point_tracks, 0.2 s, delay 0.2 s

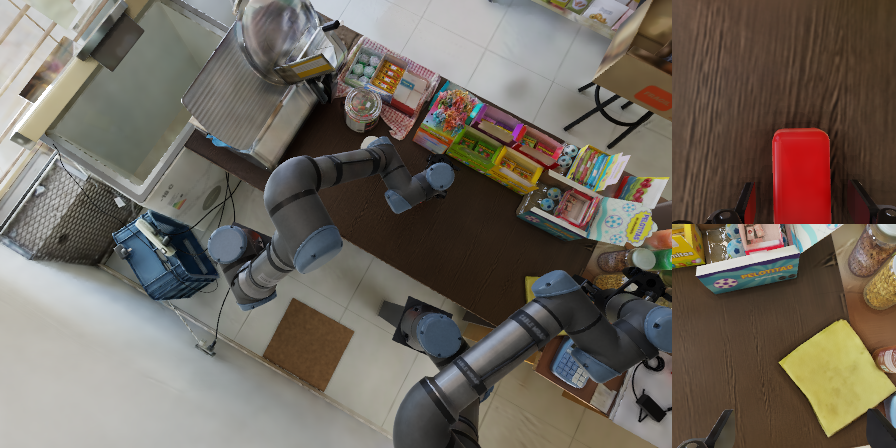R 654 180 982, 17 -4 99, 77 63 -10, 87. L 308 -121 1348, 6 4 100, 90 42 -7, 65. Camera 1330, 0 -16 -99
0: (612.3, 304.5, 0.863)
1: (569.8, 279.6, 0.987)
2: (603.9, 306.3, 0.976)
10: (428.2, 185.5, 1.228)
11: (432.9, 195.2, 1.345)
12: (411.2, 185.4, 1.351)

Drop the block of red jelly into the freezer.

0: (612.4, 304.4, 0.863)
1: (569.6, 279.4, 0.987)
2: (604.1, 306.3, 0.976)
10: (428.2, 185.6, 1.229)
11: (427.7, 192.9, 1.347)
12: (416.2, 187.8, 1.350)
